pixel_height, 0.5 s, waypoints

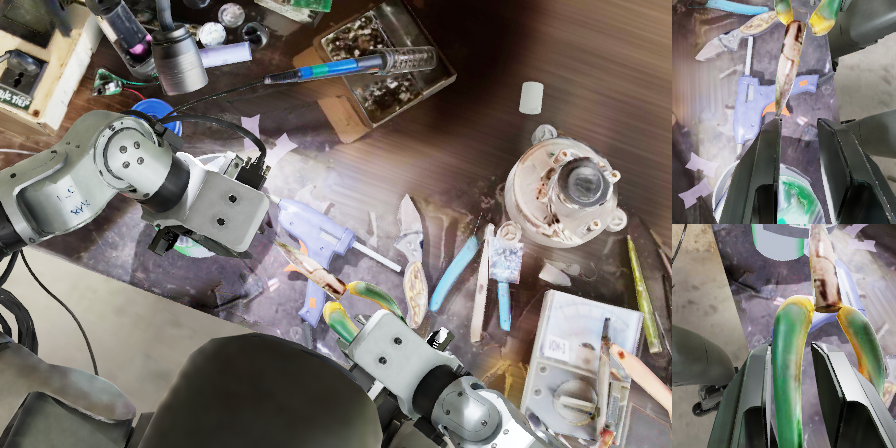R 18 912 36, -62 63 47, 63 4 77, 21. L -78 868 118, 56 77 -32, -46 -3 -89, 19. Camera 1017, 0 99 15, 100 0 0

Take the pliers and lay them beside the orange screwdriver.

R346325119503494501479 L264247151503503500499
